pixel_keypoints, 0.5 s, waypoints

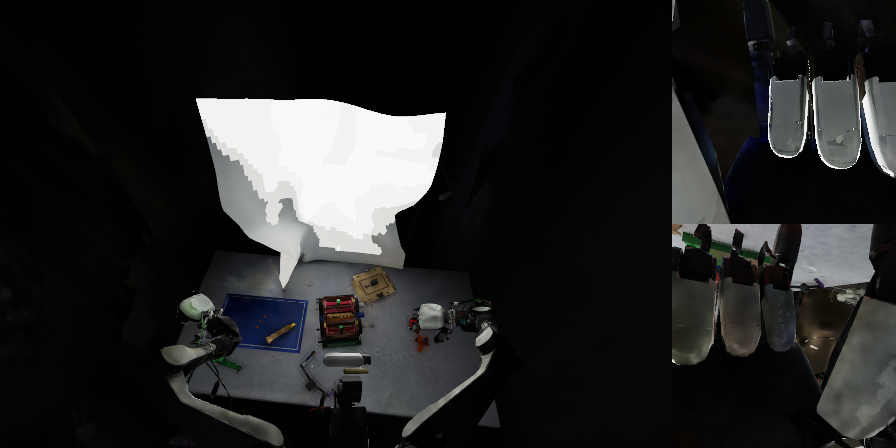R 346 425 1151, -23 94 27, 91 30 -29, 55, tips 42 112 71, 46 31 78, 26 76 6, 41 75 -7, 54 72 -21. L -513 339 1088, -18 21 96, -64 -77 5, 44, tips 44 -105 70, 44 -35 72, 25 -71 7, 30 -78 -18, 50 -69 -22. Camera 1209, 1 -64 -77

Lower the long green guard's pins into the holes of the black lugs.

R600625500578658501601672499t500499500i500501500 L365695514375689513388697507t500499500i500501500r500500500
